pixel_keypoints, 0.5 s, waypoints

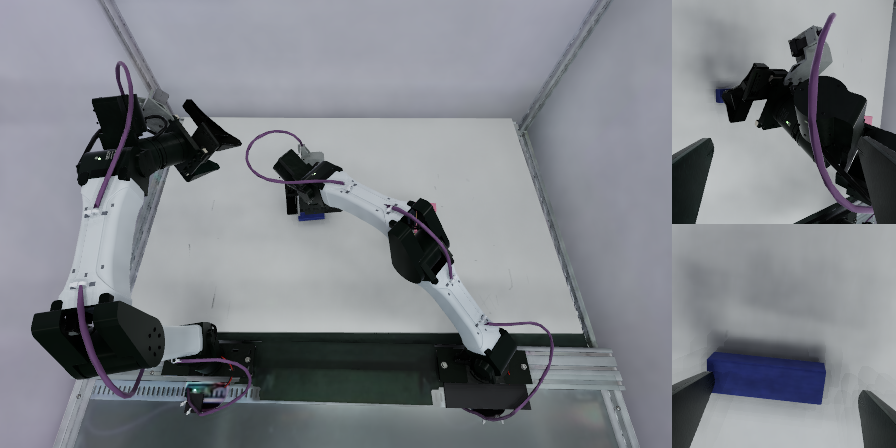R -57 -43 957, -3 -3 100, 100 -8 2, 91. L -235 -149 715, 44 -40 80, 68 -43 -59, 92. Camera 852, -1 -48 -88

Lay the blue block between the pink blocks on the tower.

R474476494453476493496472497 L340416500401370500375414500
